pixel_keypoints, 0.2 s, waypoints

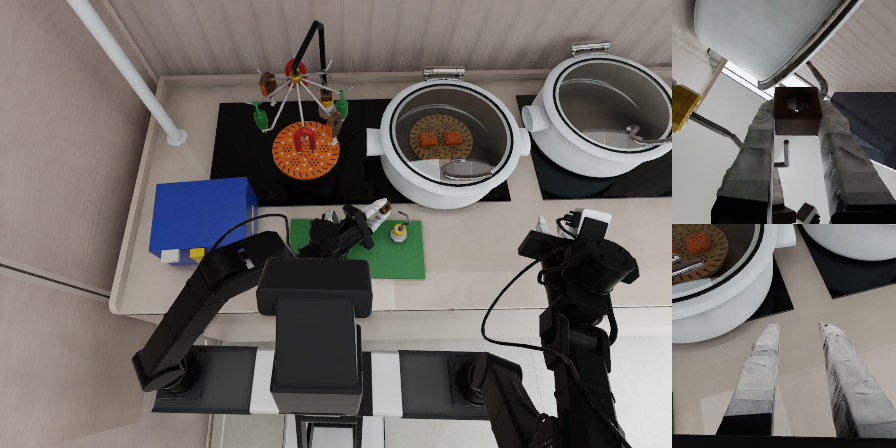R 389 -2 644, 27 -65 71, 96 26 -13, 28. L 106 -35 805, 77 -57 29, -34 -75 -57, 26. Camera 844, -1 -37 -93

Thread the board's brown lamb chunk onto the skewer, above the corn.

R725573499702494498726502499 L511525498549470502552487494
